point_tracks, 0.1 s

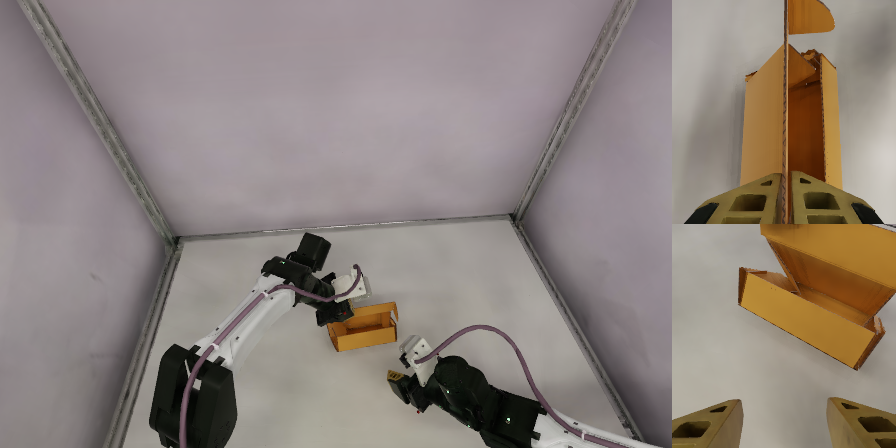R 134 298 735, -56 -8 82, 72 -53 44, 40. L 31 197 802, 61 45 65, 18 72 -67, 1. Camera 884, -3 -68 -73
0: (447.4, 393.8, 0.636)
1: (390.8, 376.7, 0.721)
2: (409.2, 356.3, 0.748)
10: (315.6, 293.1, 0.724)
11: (350.5, 314.3, 0.794)
12: (348.6, 306.2, 0.809)

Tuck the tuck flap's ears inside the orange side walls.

0: (447.5, 393.7, 0.636)
1: (390.9, 376.5, 0.722)
2: (409.3, 356.2, 0.748)
10: (311.6, 284.3, 0.726)
11: (347.5, 306.6, 0.795)
12: (346.0, 299.0, 0.808)
